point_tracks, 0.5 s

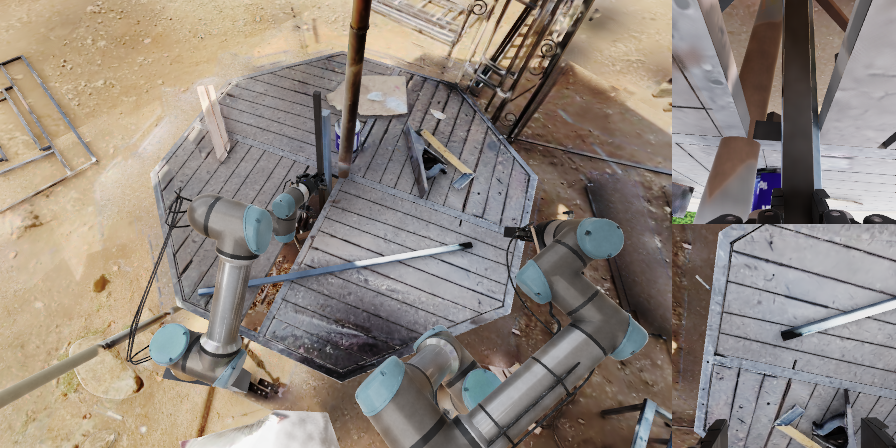R 505 29 988, 5 1 100, -99 -12 5, 87. L -66 -198 1511, 38 -46 80, -92 -31 25, 21. Camera 1298, 0 -49 -87
0: (548.5, 236.1, 0.868)
1: (545.6, 237.5, 0.985)
2: (504.7, 232.5, 0.991)
10: (306.8, 186.8, 1.415)
11: (315.2, 174.2, 1.517)
12: (324.4, 177.0, 1.506)

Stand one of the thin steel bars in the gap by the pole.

10: (307.1, 184.7, 1.429)
11: (317.7, 173.3, 1.529)
12: (322.1, 174.6, 1.524)
